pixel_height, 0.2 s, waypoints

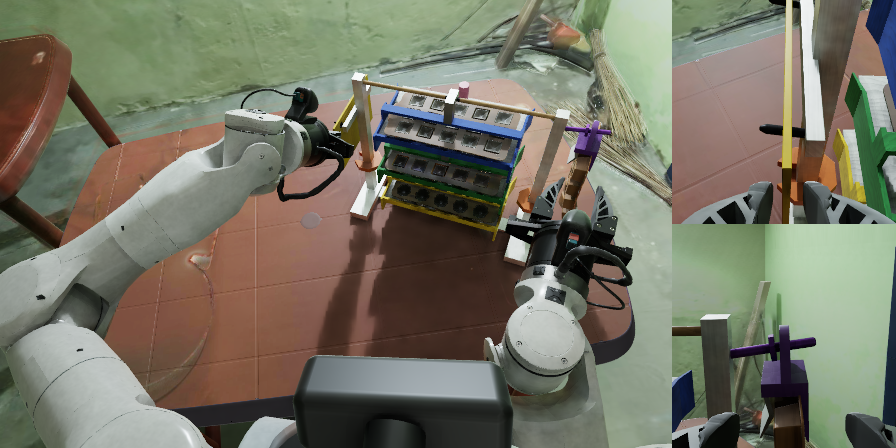R 255 557 397, 43 5 90, 90 0 -43, 45. L -93 599 588, 34 65 68, 91 -3 -42, 14. Camera 851, -12 82 56, 99 14 0

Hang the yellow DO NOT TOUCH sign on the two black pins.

R576194294500500500501 L329139260500500500537
